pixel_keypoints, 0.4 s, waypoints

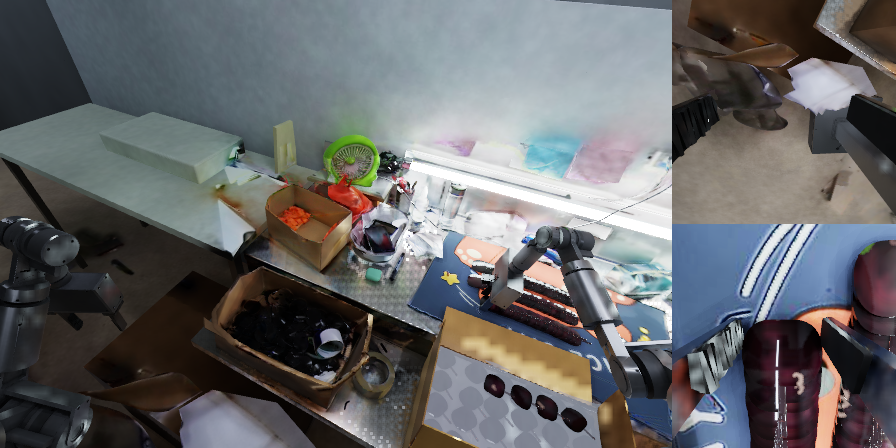R 468 238 1005, -20 69 69, 42 -58 70, 57. L -556 236 752, -2 74 67, 100 2 1, 96. Base. Camera 832, 3 -76 -65

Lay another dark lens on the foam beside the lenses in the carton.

R671574487649620491650596485 L238604500 B500500500
